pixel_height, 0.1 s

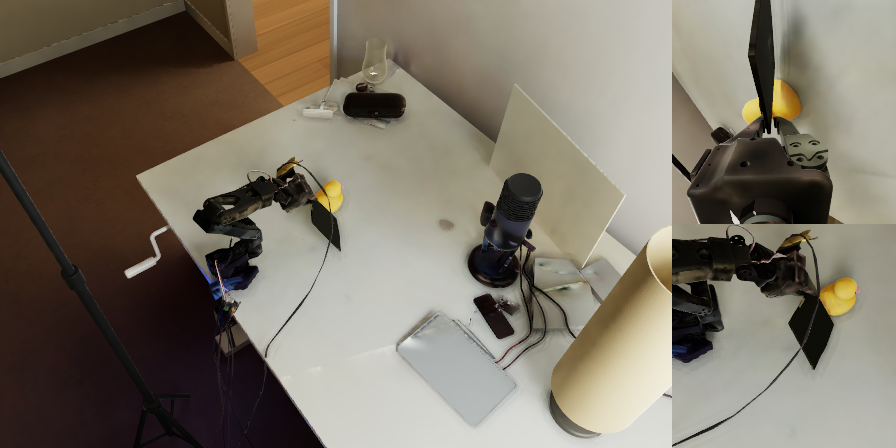R -57 1029 859, 48 75 45, -78 60 -16, 3. Camera 1097, 1 79 61, 100 -1 0

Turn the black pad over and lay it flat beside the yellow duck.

R306208052503500497498
